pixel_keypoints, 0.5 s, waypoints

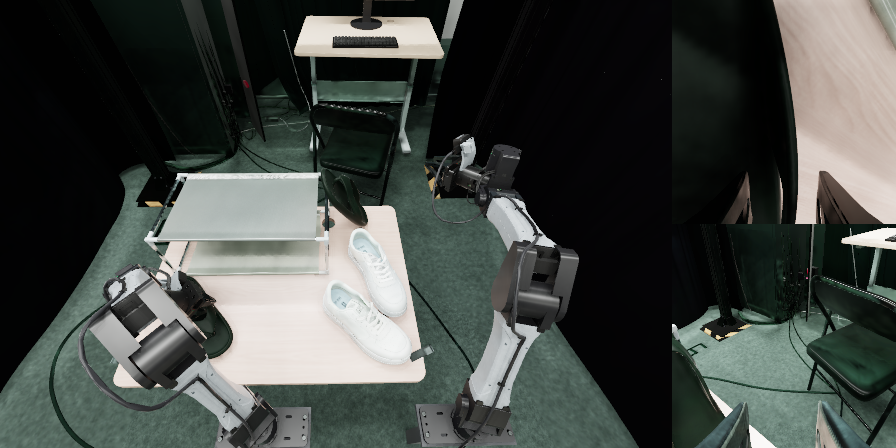R 279 -174 823, -66 -48 59, 75 -52 42, 35. L -358 226 801, 36 31 88, 65 -76 0, 35. Camera 816, 0 -63 -78

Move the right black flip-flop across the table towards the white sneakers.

R636433500592414502602404498 L335617500374617500370625500
